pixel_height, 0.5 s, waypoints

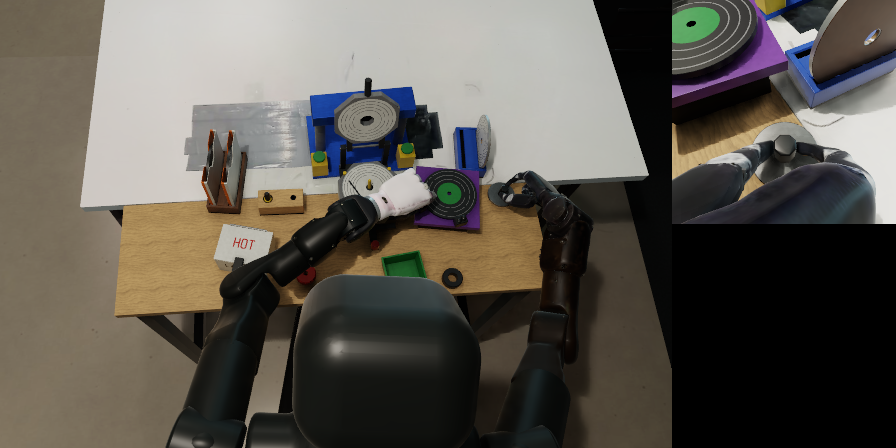R 388 1148 577, -63 71 31, 46 2 89, 17, tips -19 88 180, -20 125 190, -27 87 128, -44 92 126, -64 97 121. L 196 1107 516, 33 93 16, 82 -37 45, 18, tips -2 106 162, -4 149 168, 13 111 115, 30 104 112, 46 110 111. Camera 1180, 1 92 40, 100 -1 0

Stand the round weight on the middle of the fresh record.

R506190122522444488483i500500500 L422207073500500500482t500500500i500500500
